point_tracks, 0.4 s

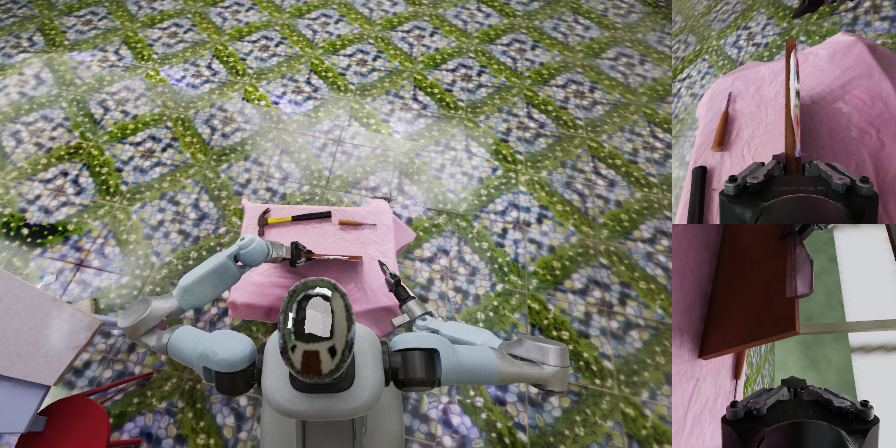R 161 140 1310, -47 -73 50, 0 -57 -82, 0. L -83 120 1330, 61 12 78, -5 99 -12, 16. Camera 1377, -1 -48 -88
0: (397.6, 288.5, 1.250)
1: (379.3, 263.2, 1.319)
2: (379.9, 260.6, 1.302)
10: (291.2, 254.1, 1.236)
11: (313.6, 260.7, 1.328)
12: (314.1, 251.2, 1.333)

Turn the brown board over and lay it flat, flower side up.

0: (401.7, 288.6, 1.252)
1: (383.5, 263.2, 1.321)
2: (384.1, 260.6, 1.305)
10: (292.3, 264.6, 1.254)
11: (315.2, 260.6, 1.348)
12: (315.3, 255.5, 1.345)
